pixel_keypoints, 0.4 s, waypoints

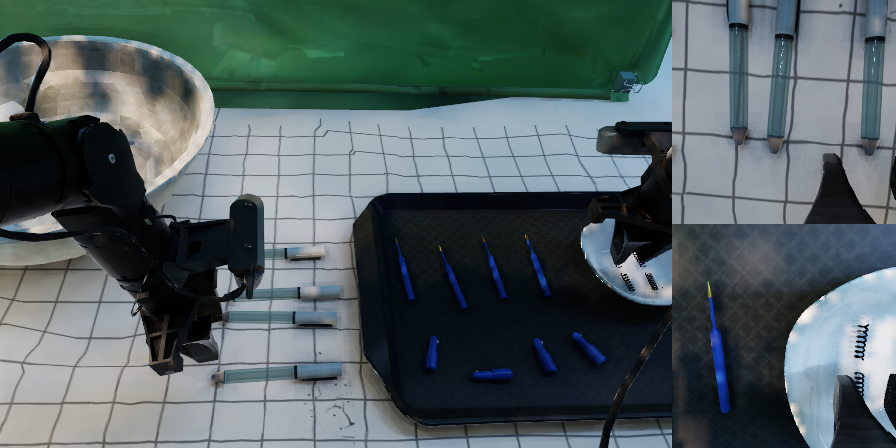R 328 27 620, -2 60 80, 100 0 3, 22. L -118 101 524, 24 63 73, 9 74 -67, 32. Camera 518, 3 -67 -74

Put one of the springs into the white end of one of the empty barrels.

R850428501780537500812538500 L316548502377696502380631497
